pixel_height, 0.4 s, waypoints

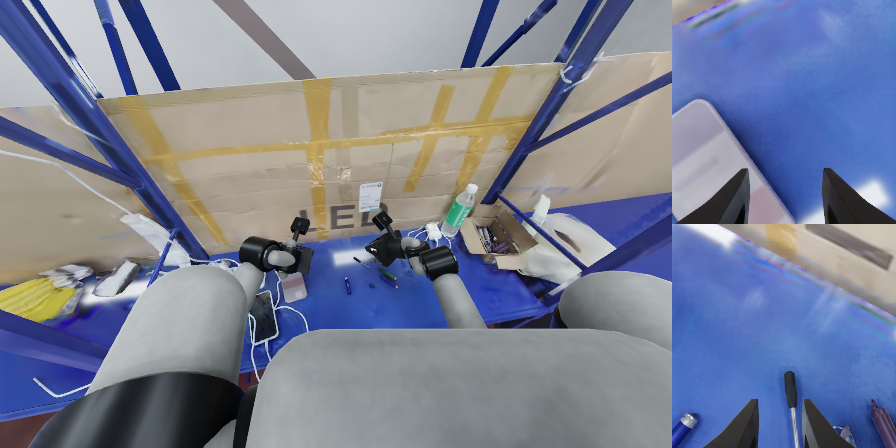R 105 533 413, -59 62 52, 70 8 71, 19. L -103 541 376, 18 83 53, 96 -2 -29, 32. Base. Camera 652, 0 72 70, 100 1 0

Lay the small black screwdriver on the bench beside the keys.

done
